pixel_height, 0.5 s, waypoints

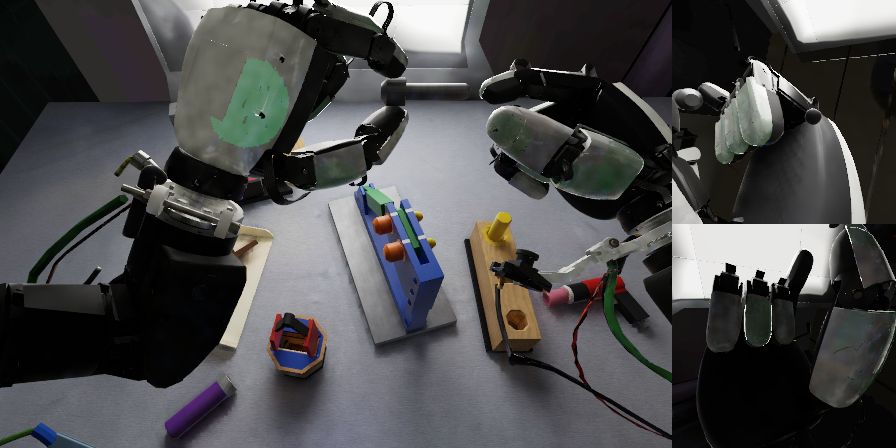R 113 201 241, -54 -83 14, -6 -13 -99, 22, tips 47 96 69, 48 48 71, 23 73 8, 36 71 -7, 49 71 -22. L 35 192 251, 98 12 19, 1 -86 52, 19, tips 28 -95 75, 28 -49 77, 18 -73 13, 35 -70 1, 50 -70 -13. Camera 500, -3 82 57, 100 4 0

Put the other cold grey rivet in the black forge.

R542106297501500498506t500500500i500500500 L367093295507504514481t500500500l500500500
